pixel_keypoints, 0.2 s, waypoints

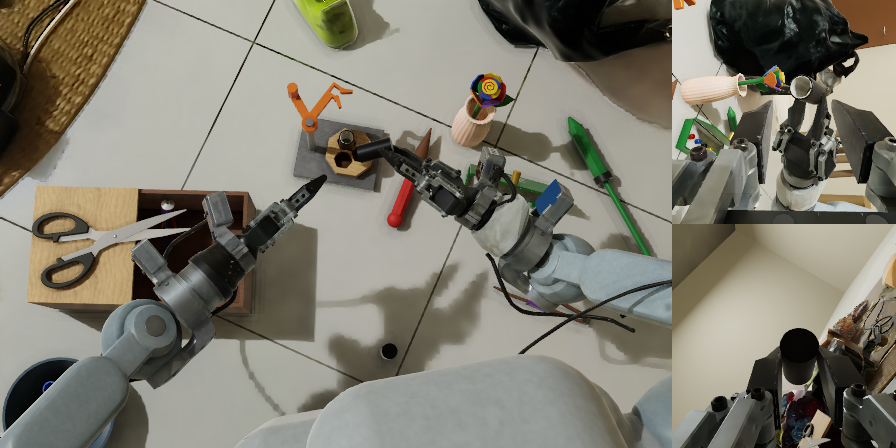R 67 -96 1184, -83 -53 -16, 8 -41 91, 24. L -26 -51 1173, 72 -65 26, 22 -14 -97, 38. Camera 1435, 0 -17 -99

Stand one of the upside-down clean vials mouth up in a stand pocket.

R606462515540385515539379497 L416505519483405511481419508
